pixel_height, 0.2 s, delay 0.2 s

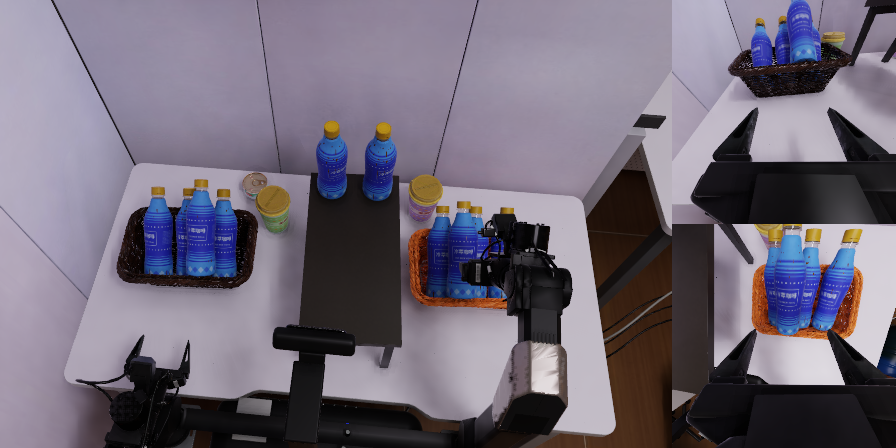R 296 1018 503, -11 81 58, 99 9 6, 94. L -357 1166 395, 9 10 99, 99 7 -10, 94. Camera 1262, 0 86 51, 100 0 0

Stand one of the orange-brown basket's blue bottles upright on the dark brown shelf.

R484261240496499502500
